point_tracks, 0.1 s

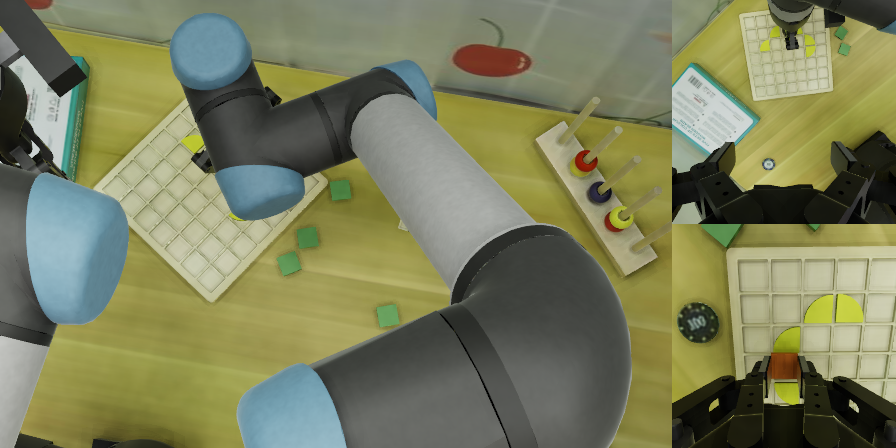R -119 -97 1031, 0 24 97, -69 70 -17, 23. L -271 -63 715, 2 23 97, 64 74 -19, 85. Camera 1012, 0 -23 -97
0: (232.0, 115.3, 0.914)
1: (255.7, 138.2, 1.035)
2: (232.2, 161.0, 1.027)
10: (-26.3, 103.0, 0.598)
11: (69.0, 196.6, 0.705)
12: (2.2, 111.9, 0.724)

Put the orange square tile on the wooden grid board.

0: (229.6, 116.2, 0.917)
1: (249.7, 140.7, 1.037)
2: (232.1, 158.3, 1.031)
10: (-26.5, 102.9, 0.598)
11: (68.8, 196.5, 0.705)
12: (2.0, 111.8, 0.724)
